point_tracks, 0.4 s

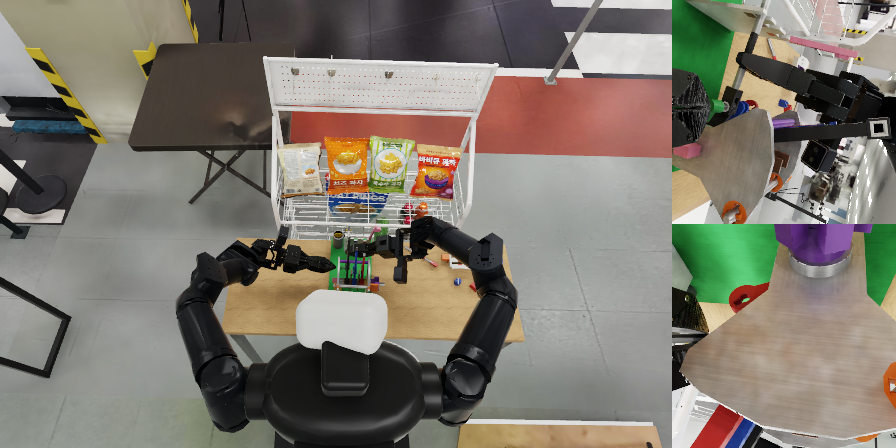R 45 98 1388, -87 15 47, -49 -38 -78, 8. L -12 147 1364, 96 21 16, -3 70 -71, 0. Camera 1347, 1 -50 -86
0: (381.0, 248.0, 1.332)
1: (350.9, 253.6, 1.399)
2: (347.1, 251.0, 1.377)
10: (297.9, 260.1, 1.345)
11: (332.2, 269.3, 1.357)
12: (332.5, 264.7, 1.371)

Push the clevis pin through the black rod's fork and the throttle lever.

0: (380.9, 247.9, 1.332)
1: (350.4, 253.2, 1.396)
2: (347.7, 251.4, 1.380)
10: (300.4, 260.3, 1.345)
11: (334.8, 269.4, 1.358)
12: (335.0, 264.9, 1.372)
